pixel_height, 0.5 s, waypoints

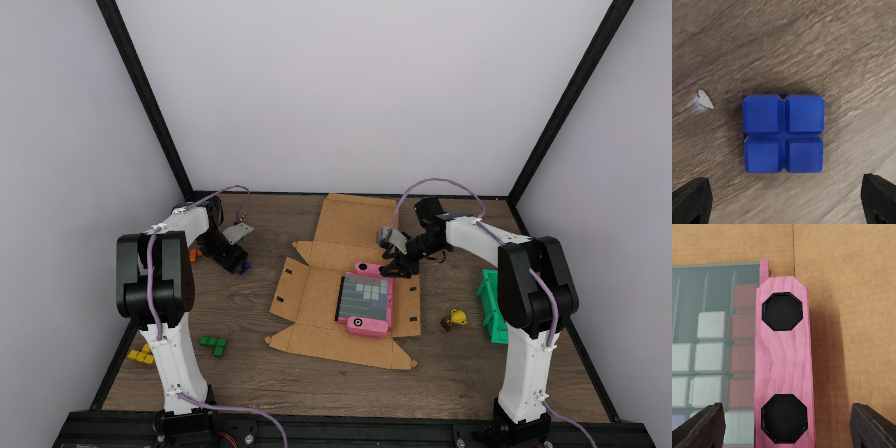R 147 733 528, -64 77 9, 17 2 99, 55. L -279 759 548, 15 97 18, 83 -2 -56, 67. Camera 804, 1 73 68, 100 -1 0

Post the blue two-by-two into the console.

R394261096501498497501 L236267023501500500501
